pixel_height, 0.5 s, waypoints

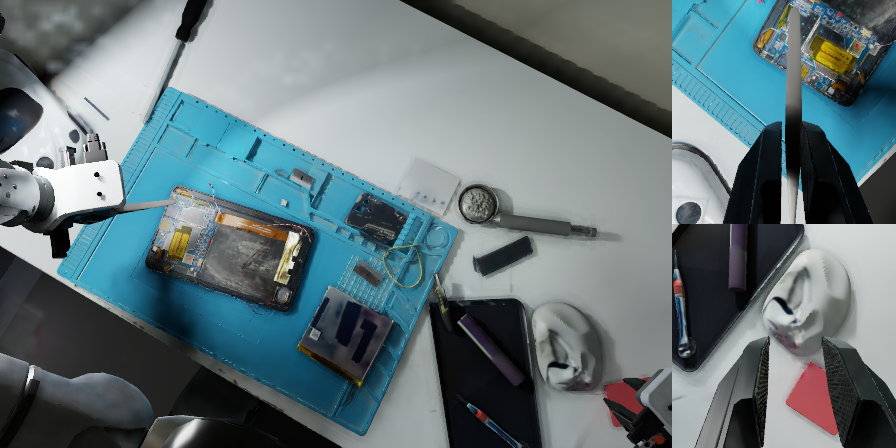R 316 752 -45, -40 81 43, 75 1 67, 27. L -264 756 168, 35 93 12, 19 6 -98, 8. Camera 861, 0 98 19, 100 0 0

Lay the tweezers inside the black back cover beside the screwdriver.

R622396108500500500499 L113203118501511500492
